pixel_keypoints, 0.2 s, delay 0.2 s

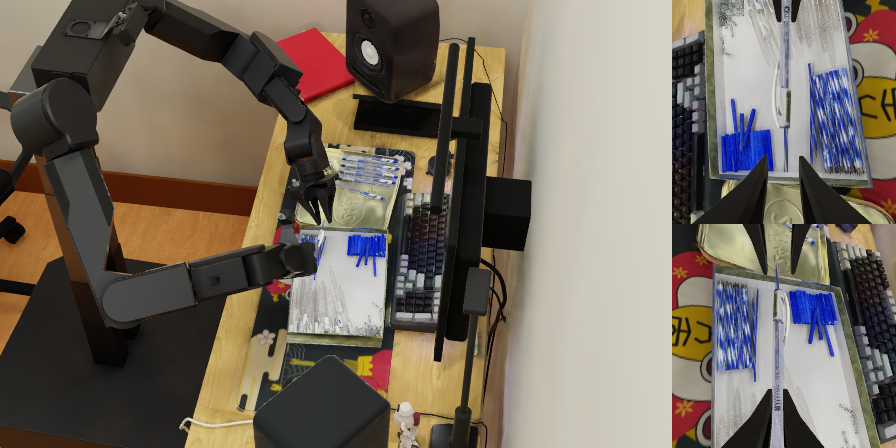R -53 80 2155, 44 5 90, 89 -14 -42, 8. L -27 -12 2240, 26 94 20, -90 16 42, 23. Camera 1726, 0 -68 -74

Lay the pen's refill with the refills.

R448555500471557499479556501 L472419499476499500496494498
